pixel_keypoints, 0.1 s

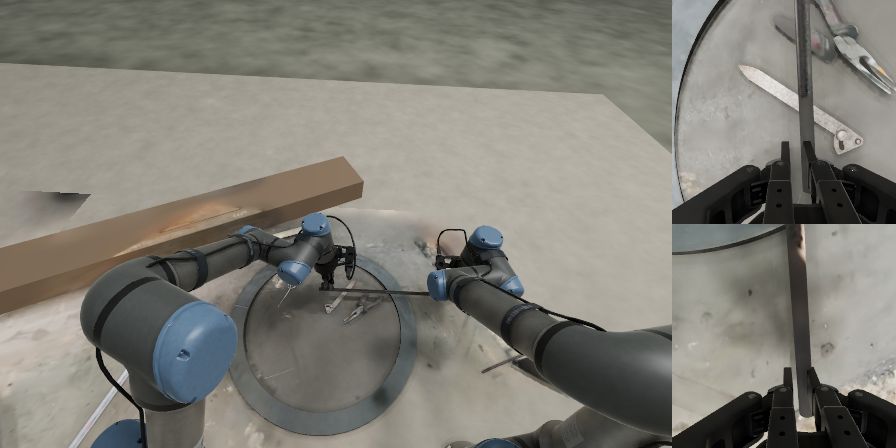R 390 239 1035, -4 66 75, 9 -74 66, 14. L -18 205 1042, 13 67 73, -7 74 -66, 14. Camera 977, 3 -66 -75

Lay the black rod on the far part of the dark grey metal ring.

R621573506610606510610598501 L486557507490591511491583502
